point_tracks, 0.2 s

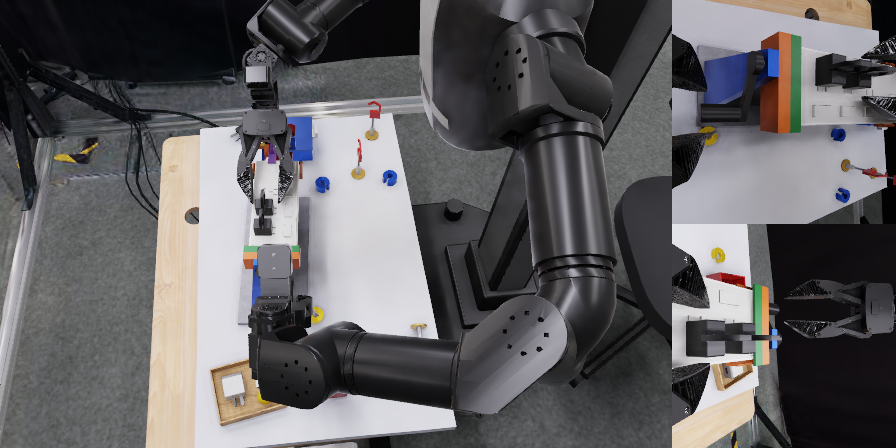R -131 -47 1139, 1 99 -11, -100 1 1, 45. L -85 130 1056, 0 -14 99, 100 0 0, 34. Camera 1192, 0 -53 -85
0: (265.7, 135.4, 1.153)
1: (283.2, 198.2, 1.139)
2: (248.0, 198.7, 1.139)
10: (280.1, 320.0, 0.937)
11: (302.0, 299.6, 1.056)
12: (270.7, 299.7, 1.056)

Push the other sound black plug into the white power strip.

0: (262.0, 109.8, 1.144)
1: (281.3, 173.6, 1.137)
2: (242.5, 173.4, 1.132)
10: (280.1, 319.8, 0.937)
11: (302.2, 299.5, 1.056)
12: (270.5, 299.6, 1.056)
